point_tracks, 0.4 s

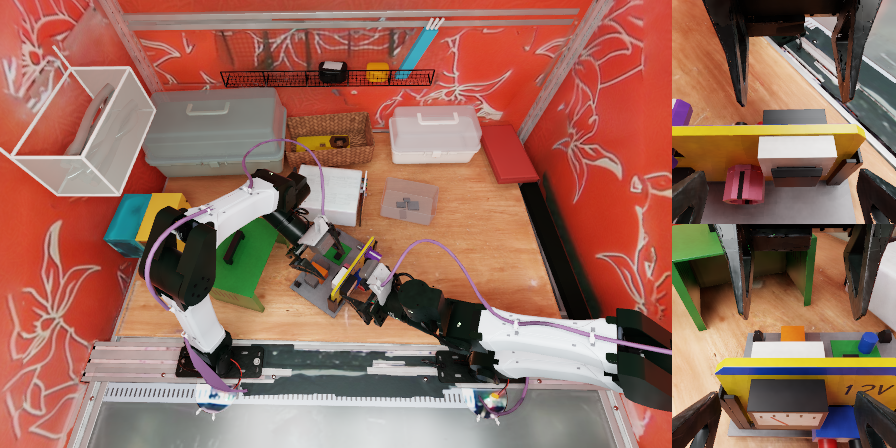R 44 138 747, -76 -24 61, 56 -71 42, 71. L -12 90 764, 71 68 18, -58 70 -42, 75. Camera 845, -2 -51 -86
0: (403.0, 306.5, 0.674)
1: (344.5, 302.2, 0.727)
2: (366.4, 270.0, 0.766)
10: (292.5, 227.5, 0.742)
11: (318.4, 279.5, 0.744)
12: (342.7, 248.1, 0.784)

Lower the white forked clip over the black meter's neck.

0: (426.7, 296.0, 0.663)
1: (365.8, 299.6, 0.715)
2: (383.6, 264.9, 0.757)
10: (238.5, 221.7, 0.671)
11: (280.6, 267.5, 0.707)
12: (290.7, 229.6, 0.760)
